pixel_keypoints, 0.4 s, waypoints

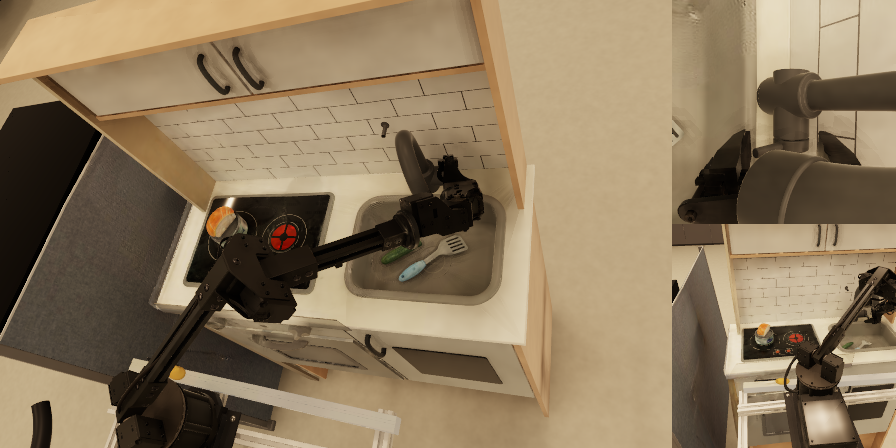R 173 -62 778, 15 -30 94, -14 -95 -28, 52. Camera 767, -40 -46 -80

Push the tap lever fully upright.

R617468493612465494608397490
